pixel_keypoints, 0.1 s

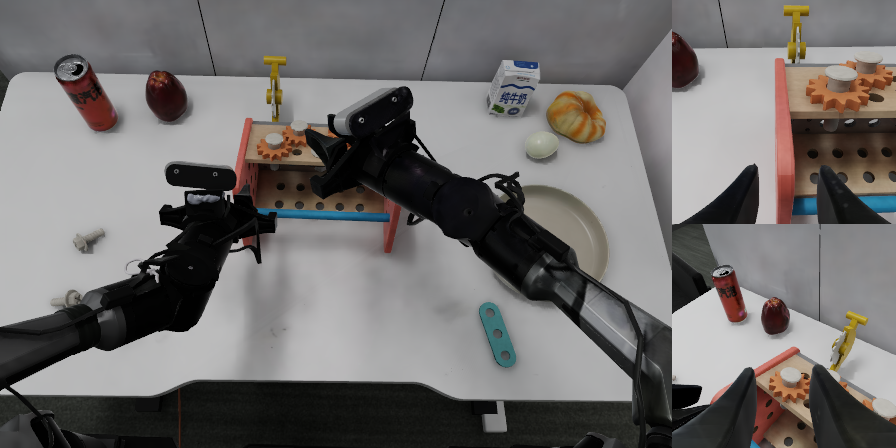R -13 -110 649, -65 -46 60, 75 -54 39, 26. L -141 -43 744, 8 -50 86, 100 7 -5, 29. Camera 851, 3 -41 -91

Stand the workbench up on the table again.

R576454483499375487528360484 L373522500413455500382452500
